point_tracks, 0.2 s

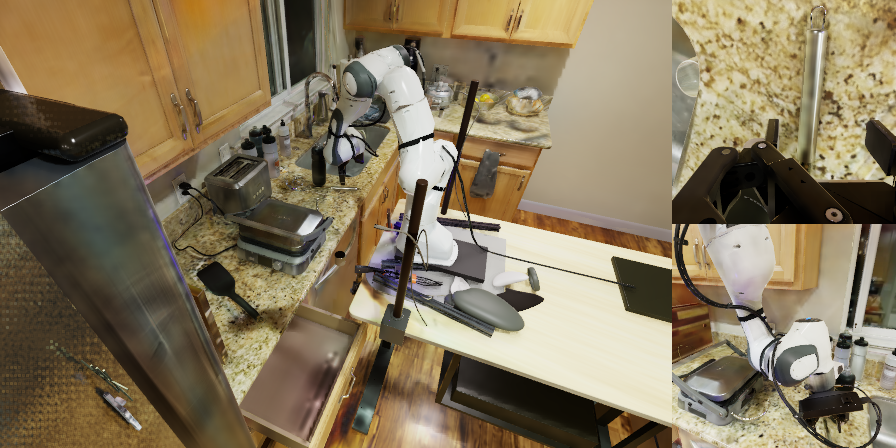R 33 -219 1649, 6 61 79, -1 80 -61, 63. Camera 964, 0 -77 -64
0: (341.6, 160.1, 1.554)
1: (342.8, 172.8, 1.674)
2: (342.8, 185.0, 1.624)

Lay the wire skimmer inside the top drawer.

0: (338.1, 167.0, 1.589)
1: (339.3, 180.2, 1.704)
2: (339.1, 189.7, 1.665)
